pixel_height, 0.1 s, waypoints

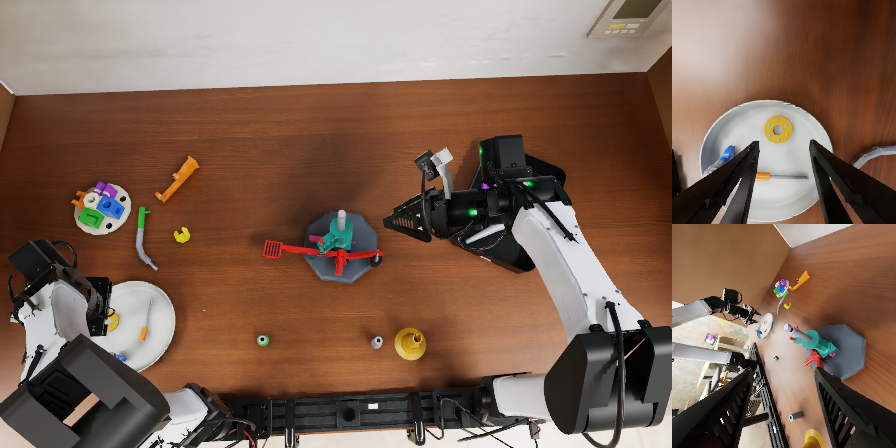R 102 675 279, -91 42 6, 37 72 58, 63. L -456 836 147, -29 96 2, -4 -4 100, 52. Camera 903, 0 93 37, 100 0 0

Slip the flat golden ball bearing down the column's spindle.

R396217229501499500501 L104320036496501495499
